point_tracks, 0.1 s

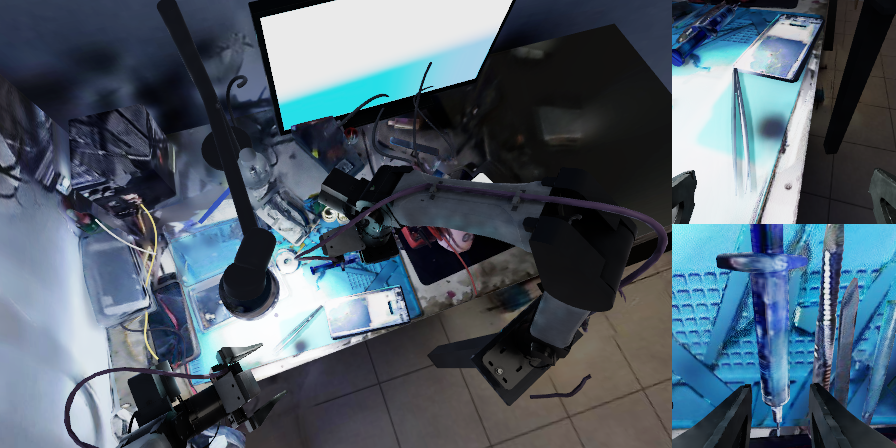R 68 49 750, -1 37 93, -28 -89 35, 28. L -123 267 668, 78 -31 54, 53 79 -31, 88. Camera 762, 0 -37 -93
0: (375.9, 226.5, 0.639)
1: (373.3, 259.0, 0.741)
2: (365.9, 237.2, 0.759)
10: (203.4, 409.8, 0.603)
11: (282.5, 399.1, 0.651)
12: (254.1, 344.4, 0.684)

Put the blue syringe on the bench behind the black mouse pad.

0: (377.5, 227.9, 0.640)
1: (376.2, 260.2, 0.742)
2: (368.8, 238.8, 0.760)
10: (203.4, 409.8, 0.603)
11: (282.6, 399.4, 0.651)
12: (254.0, 344.1, 0.685)
